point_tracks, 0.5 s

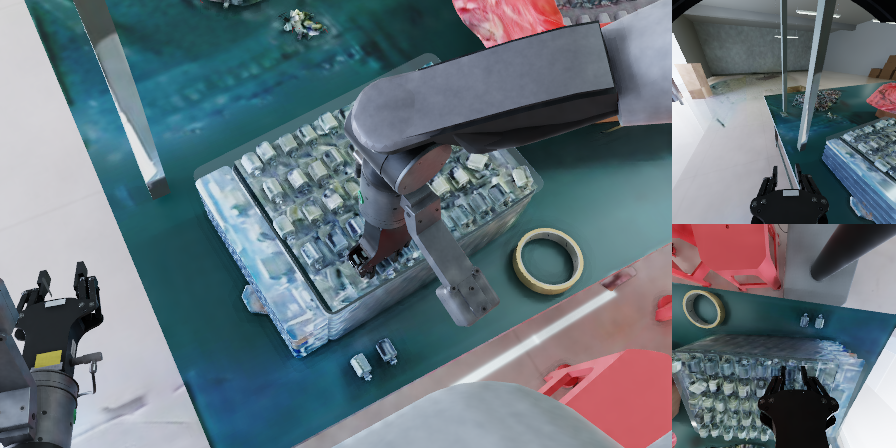R 53 45 773, -1 43 90, -82 51 -25, 27. L -299 60 704, -19 -66 73, 98 -18 9, 33. Camera 841, 0 -44 -90
0: (388.4, 217.1, 0.664)
1: (396.1, 251.4, 0.778)
2: (364.6, 271.9, 0.767)
10: (47.5, 369.2, 0.617)
11: (87.2, 274.5, 0.707)
12: (37.5, 283.7, 0.702)

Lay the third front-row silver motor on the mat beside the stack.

0: (388.2, 217.7, 0.666)
1: (390.5, 255.4, 0.778)
2: (370.1, 268.6, 0.771)
10: (47.5, 369.0, 0.616)
11: (87.2, 274.3, 0.706)
12: (37.3, 283.6, 0.701)
